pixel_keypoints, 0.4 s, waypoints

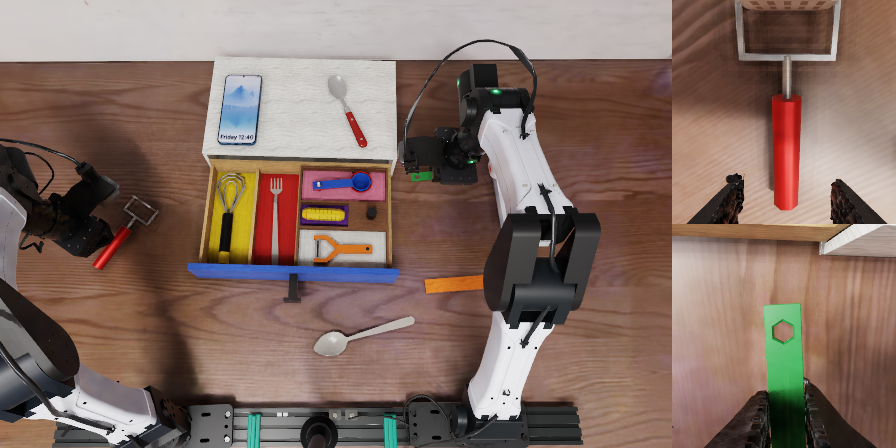R 191 -96 863, -20 26 95, -4 -97 26, 15. L -430 16 818, 9 18 98, 83 52 -17, 41. Camera 866, 1 -32 -95

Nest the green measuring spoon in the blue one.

R589374385557402409557385398 L218496500277528500251499501
